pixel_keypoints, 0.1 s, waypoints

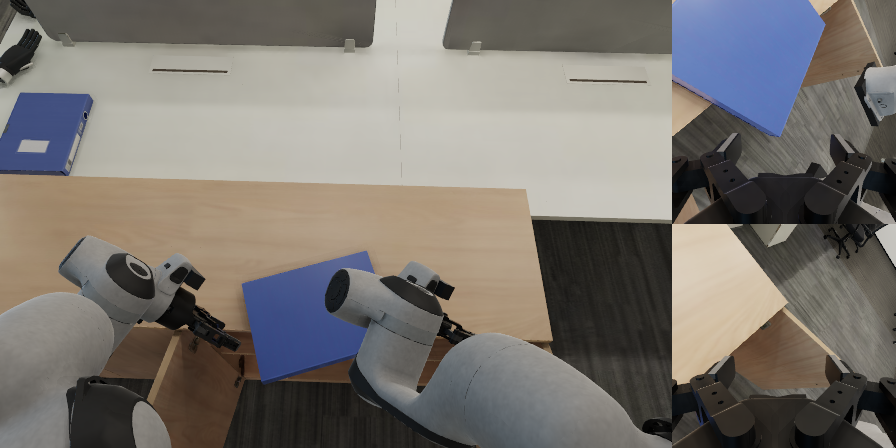R 242 205 918, 74 31 60, 52 31 -80, 85. L -216 224 939, 64 54 54, 53 20 -83, 85. Camera 1504, 0 -46 -89

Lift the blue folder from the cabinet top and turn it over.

R552713580579693567614694572 L342702551410703539394709534
